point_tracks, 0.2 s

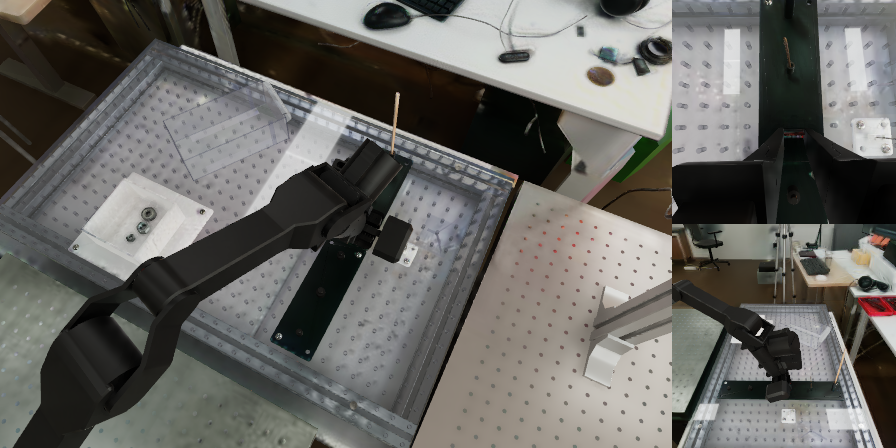R 32 -3 737, 21 4 98, 89 41 -21, 16. Camera 685, 0 -45 -89
0: (340.9, 218.2, 0.619)
1: (345.7, 217.8, 0.740)
2: (365.3, 226.6, 0.733)

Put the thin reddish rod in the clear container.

0: (340.5, 214.8, 0.609)
1: (347.1, 215.7, 0.729)
2: (363.7, 223.1, 0.723)
